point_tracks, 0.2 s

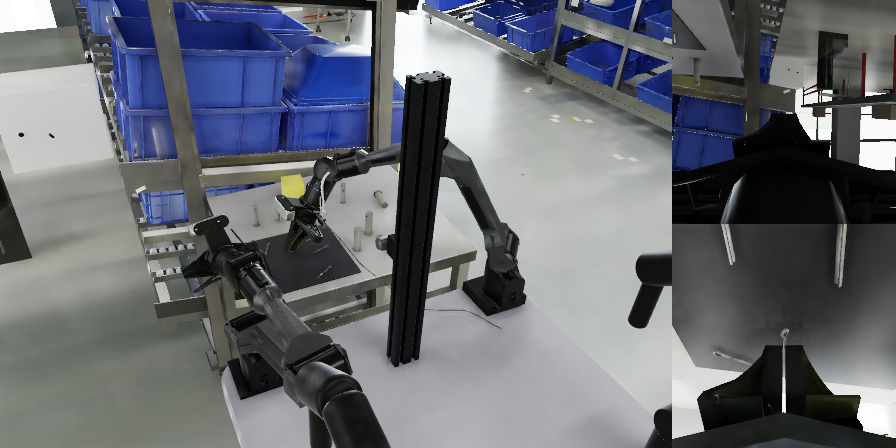R -114 51 1417, -45 83 34, 50 55 -67, 2. L -272 66 1212, -48 -8 87, -84 33 -43, 0. Camera 870, 0 -83 -56
0: (311.5, 204.6, 1.377)
1: (289.0, 241.9, 1.425)
2: (292.8, 246.8, 1.410)
10: (227.5, 262.4, 1.107)
11: (205.9, 256.2, 1.207)
12: (214.5, 253.0, 1.216)

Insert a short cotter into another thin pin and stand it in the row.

0: (310.2, 206.0, 1.383)
1: (289.6, 247.4, 1.414)
2: (294.5, 251.0, 1.401)
10: (227.5, 262.4, 1.107)
11: (205.8, 256.2, 1.207)
12: (214.5, 252.9, 1.216)
